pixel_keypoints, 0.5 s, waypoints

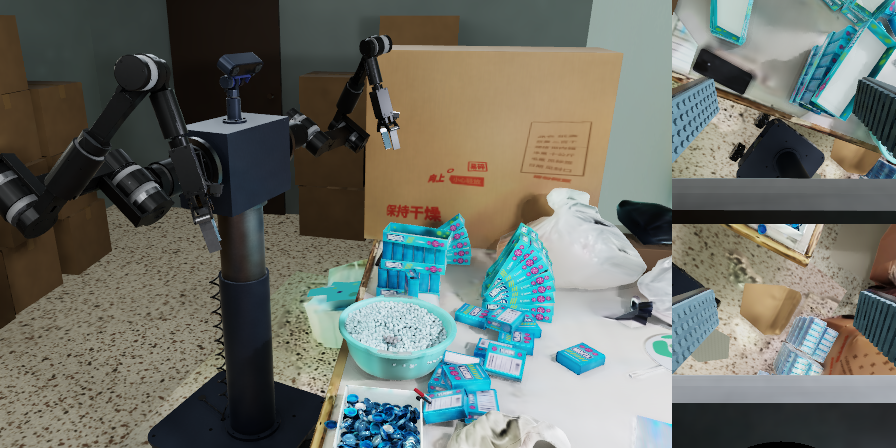R -237 45 1118, 29 93 21, 20 16 -97, 84. L 195 -258 1947, 26 94 19, 20 14 -97, 84. Base. Camera 884, 0 -94 -34

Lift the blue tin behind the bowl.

R361448500 L548337500 B525503495
